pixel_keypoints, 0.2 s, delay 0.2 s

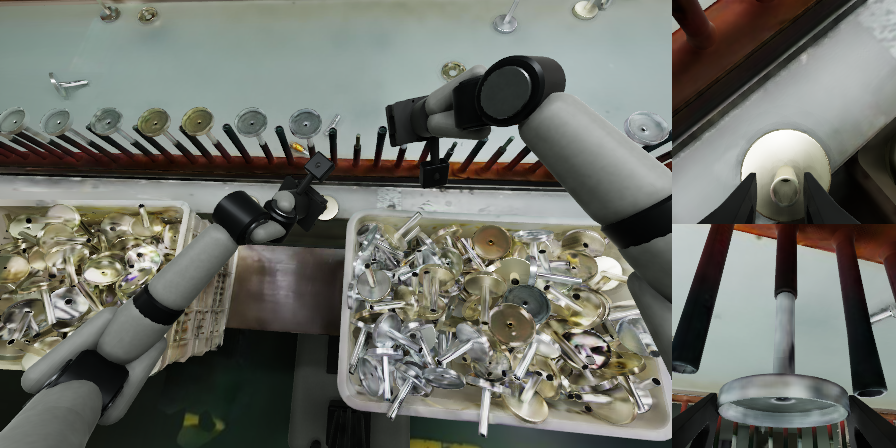R 141 -187 531, -3 -24 97, -98 19 1, 67. L -36 -54 634, 44 -17 88, 72 65 -24, 23. Base. Camera 651, -7 -30 -95

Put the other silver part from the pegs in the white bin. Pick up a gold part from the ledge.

R598339500591347501558356500 L453473500488468504482460495 B500500500
